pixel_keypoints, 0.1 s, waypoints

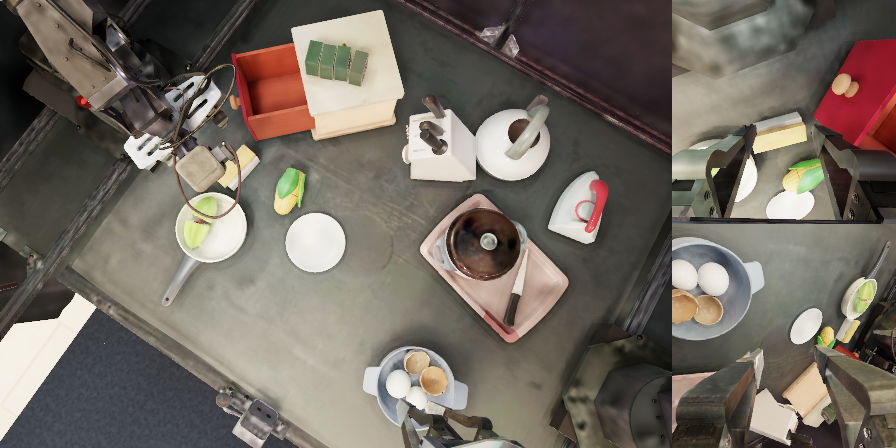R 98 221 510, -48 -17 86, -81 -29 -51, 41. L -201 -135 670, 20 8 98, 76 -64 -10, 53. Camera 726, 0 -17 -99

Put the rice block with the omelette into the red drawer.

R663870499600780501561775496 L331335502394354501354394503
